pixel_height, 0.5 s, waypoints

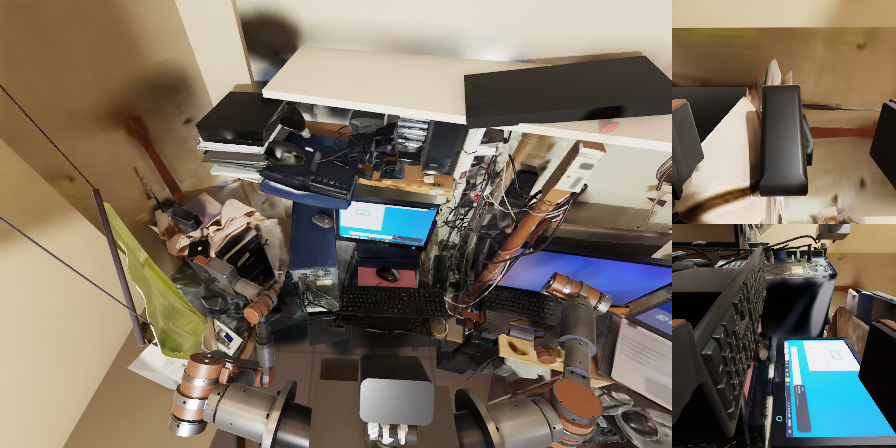R 479 1109 425, -96 -1 26, 1 -100 0, 66. L -486 867 529, -89 -1 45, 1 -100 0, 72. Camera 1183, -1 77 64, 100 2 0

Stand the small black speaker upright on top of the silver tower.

R463318074500500500501 L199263315501499500500
